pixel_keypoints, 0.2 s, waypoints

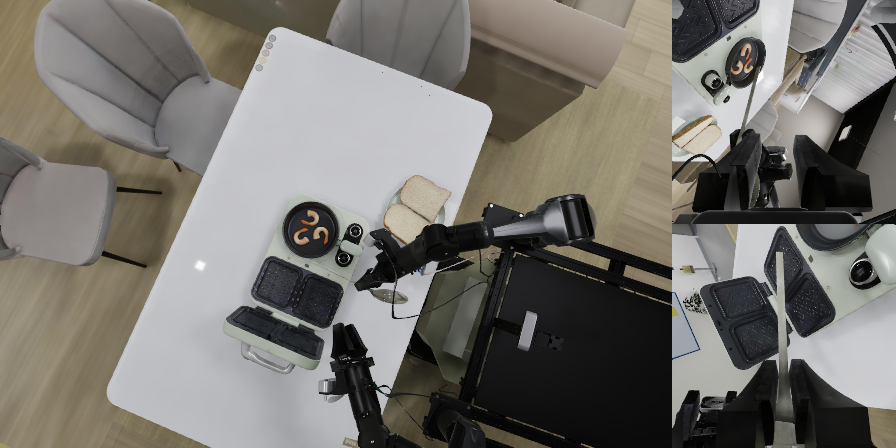R 66 144 893, -66 49 57, 59 -12 80, 9. L 19 233 818, -26 -86 44, -52 -26 -81, 30. Camera 1137, 0 -12 -99

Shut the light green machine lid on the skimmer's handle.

R563568503522594513527590505 L526769496501684495514682501
